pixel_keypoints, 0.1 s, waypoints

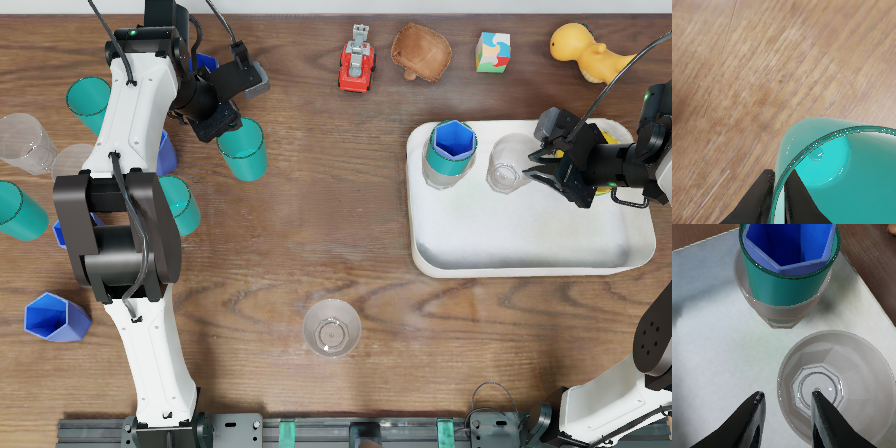R 295 -86 835, -62 -7 78, 44 -86 26, 24. L -162 -161 895, 36 16 92, 51 79 -34, 7. Camera 906, 1 -32 -95

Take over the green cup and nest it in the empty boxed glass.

R781408485695425489705391486 L342273436395324446388310443
